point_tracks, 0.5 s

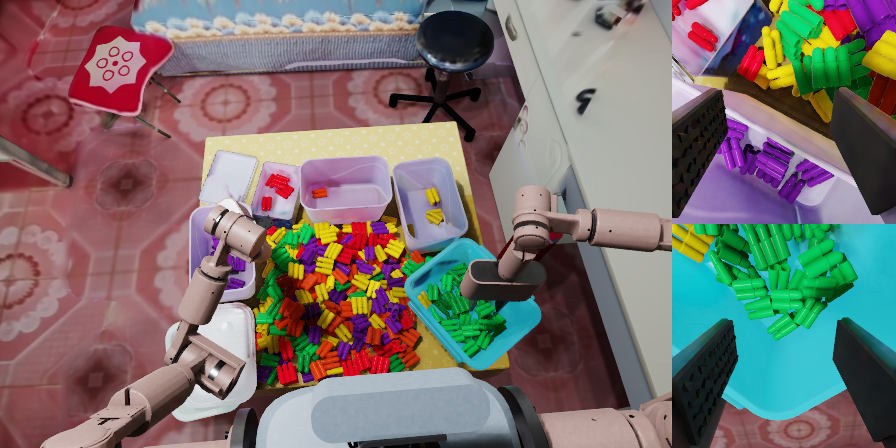R 342 186 1135, 1 50 87, 100 3 -3, 53. L -192 34 1238, 9 13 99, 54 82 -16, 55. Camera 1297, -1 -44 -90
0: (499.1, 284.4, 1.031)
1: (468.8, 304.5, 1.136)
2: (500.7, 305.4, 1.134)
10: (246.5, 232.2, 1.120)
11: (267.4, 249.9, 1.232)
12: (251.9, 225.1, 1.244)

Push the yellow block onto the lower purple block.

0: (499.0, 284.3, 1.031)
1: (469.0, 304.4, 1.136)
2: (500.5, 305.4, 1.134)
10: (288.8, 236.4, 1.160)
11: (311.2, 243.4, 1.275)
12: (288.9, 225.9, 1.283)
